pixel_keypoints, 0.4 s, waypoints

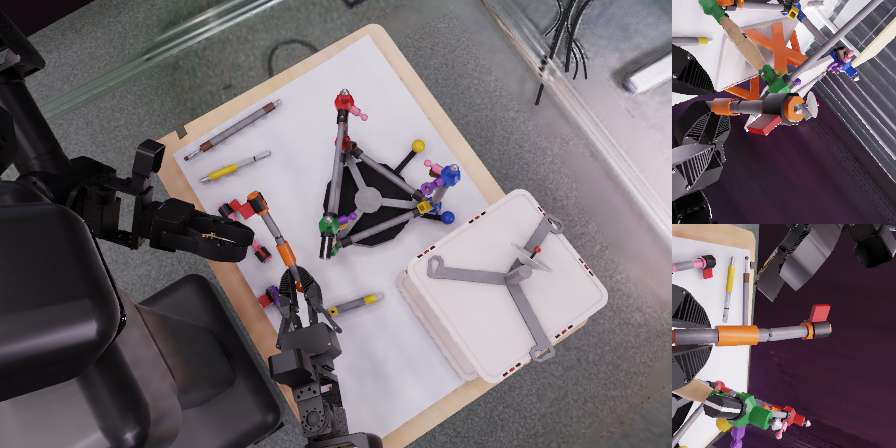R -65 86 911, -22 -86 47, 93 -33 -17, 13. L -146 33 887, 96 27 2, -10 42 -90, 43. Camera 1102, 0 -25 -97

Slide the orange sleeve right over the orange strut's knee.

R476682499456581499467575500 L347500505415543504424515509
